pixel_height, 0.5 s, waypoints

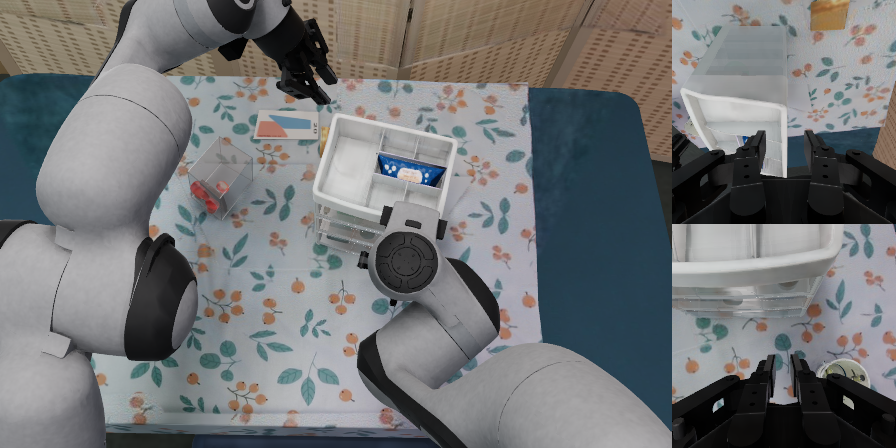R 113 950 361, 9 94 32, 96 0 -27, 15. L -11 824 631, 53 84 -15, 27 0 96, 35. Camera 1142, 1 91 42, 100 -1 0

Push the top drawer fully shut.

done
